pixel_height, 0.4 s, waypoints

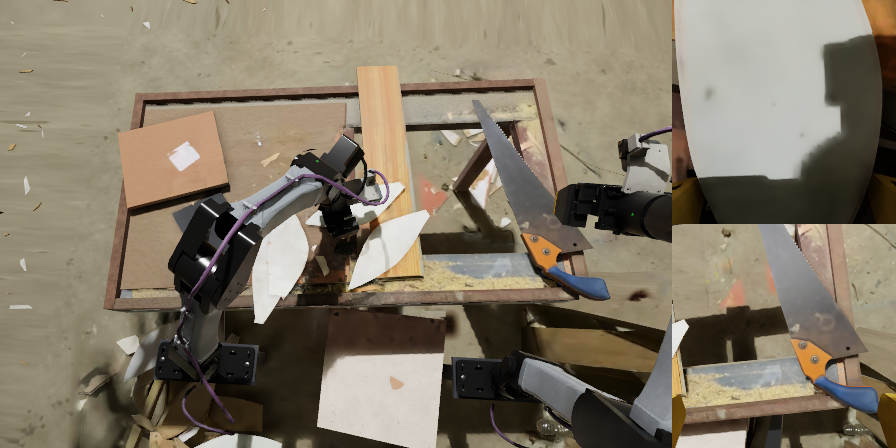R 406 594 221, 2 89 46, 100 1 -8, 93. L 14 881 313, 25 97 4, 28 -3 -96, 81. Camera 898, 0 95 30, 100 0 0

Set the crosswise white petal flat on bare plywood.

R598204305 L340198075506491496489
